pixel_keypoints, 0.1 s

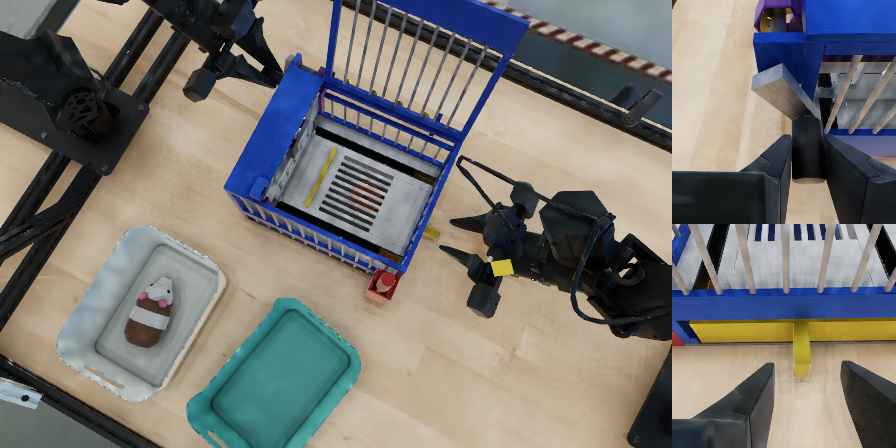R 162 19 702, -72 -19 67, 43 -88 21, 33. L -88 -201 692, 69 47 55, -43 88 -20, 16. Camera 732, 0 -22 -97

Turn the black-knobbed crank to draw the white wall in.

R702553501610551501625496502 L351187463424295468434268466
